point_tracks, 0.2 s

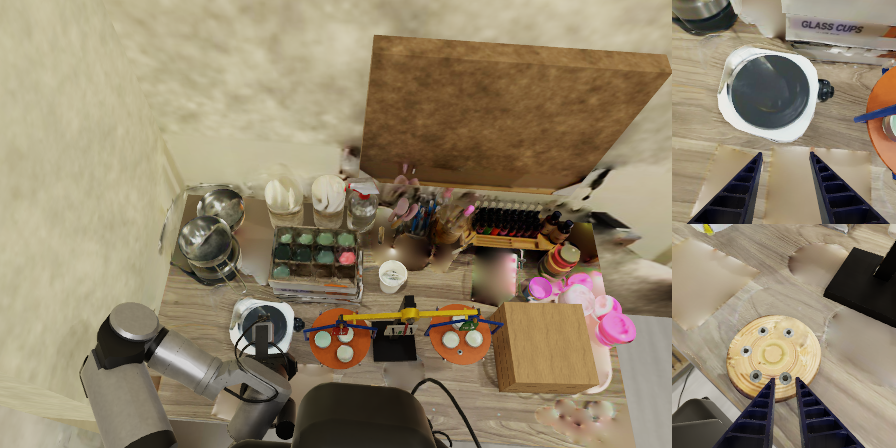R 123 458 1207, -46 -25 85, 81 -50 30, 21. L -150 302 1163, -6 -12 99, 100 -5 6, 46. Camera 1301, 2 -48 -88
0: (417.2, 445.7, 1.105)
1: (380.5, 420.0, 1.201)
2: (393.8, 409.5, 1.213)
10: (267.4, 376.3, 1.044)
11: (285.5, 353.7, 1.165)
12: (256.8, 355.6, 1.161)

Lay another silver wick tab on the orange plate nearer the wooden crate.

0: (416.5, 445.6, 1.111)
1: (380.2, 419.8, 1.207)
2: (393.0, 409.6, 1.219)
10: (267.4, 376.4, 1.044)
11: (285.5, 353.8, 1.165)
12: (256.8, 355.7, 1.161)
